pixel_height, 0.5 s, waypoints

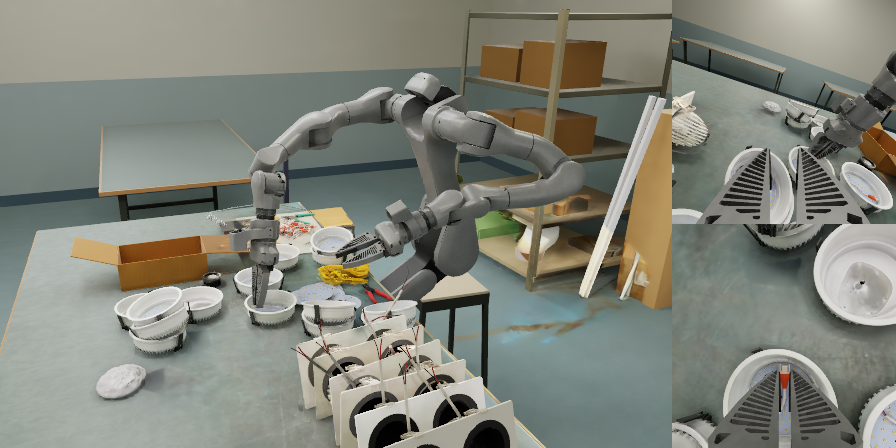R -219 779 1491, -9 96 -25, -49 18 85, 11. L 22 627 1447, -89 33 -31, -41 -30 86, 35. Camera 823, 0 34 94, 100 0 0

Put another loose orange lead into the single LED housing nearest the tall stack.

R258305035500500501496 L344259196500500500501
